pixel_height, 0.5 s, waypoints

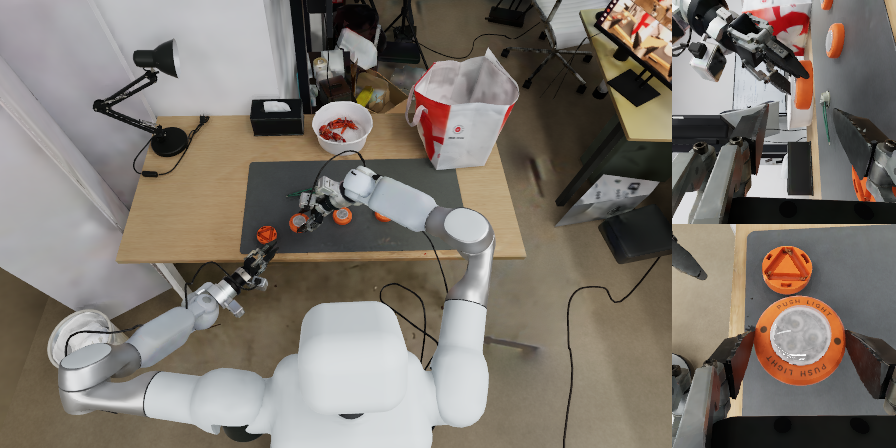R -134 1165 696, -65 76 2, 3 0 100, 67. L -205 1154 603, 66 2 75, -2 100 -1, 51. Camera 1262, -1 86 51, 100 1 0

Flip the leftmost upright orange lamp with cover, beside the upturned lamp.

R299227106500490500489 L279246110500500499501
